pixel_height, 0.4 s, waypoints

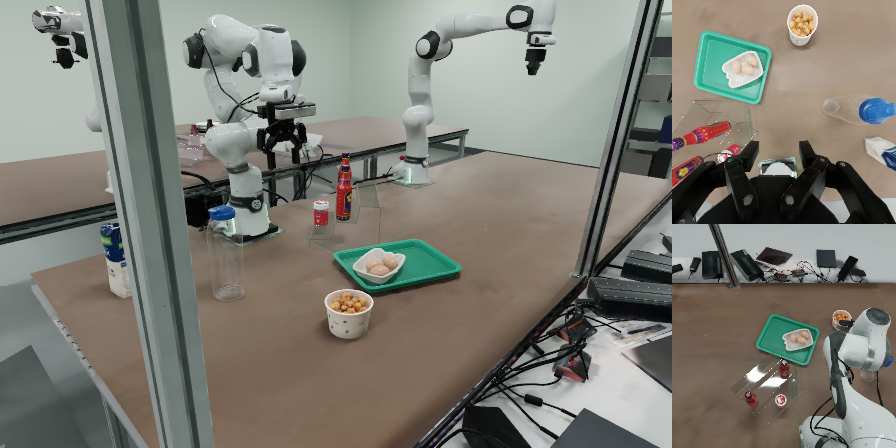R -148 297 1240, 3 100 0, -78 3 -63, 64. Camera 614, 0 36 93, 100 -1 0

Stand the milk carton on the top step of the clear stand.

R222177308501571504501
